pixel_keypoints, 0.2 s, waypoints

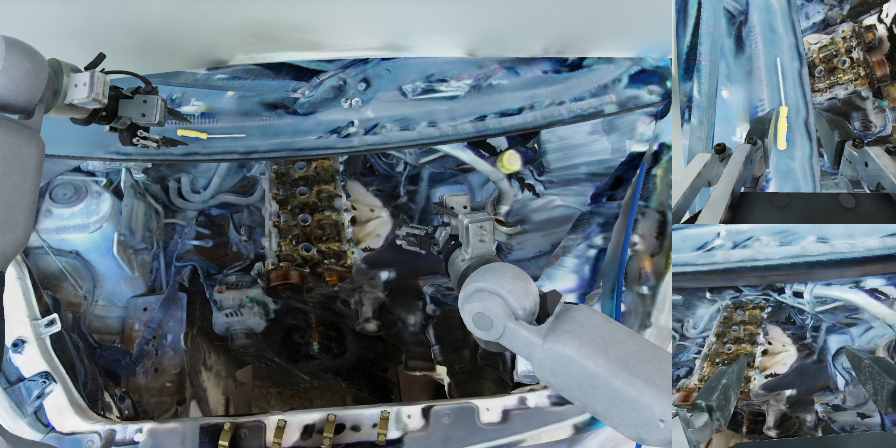R 156 -22 982, -17 -40 90, 98 -18 10, 88. L -256 -154 961, 53 10 84, -9 99 -6, 36. Camera 1960, -1 -50 -87

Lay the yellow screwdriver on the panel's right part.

L289331519346378519348335518
